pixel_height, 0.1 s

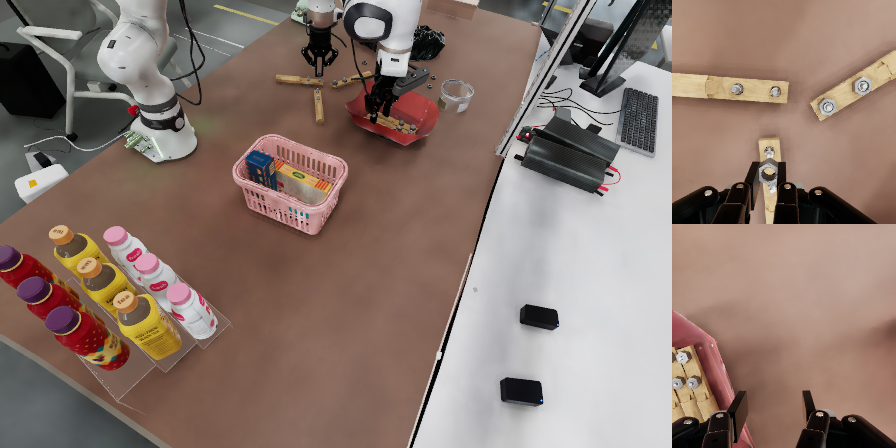R 174 673 906, -1 100 0, -74 -1 -67, 50. L -15 754 1262, 1 100 0, 100 -1 1, 19. Camera 852, 5 80 59, 100 -6 0

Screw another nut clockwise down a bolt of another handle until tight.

R380116180500500500501 L318074094501497501481
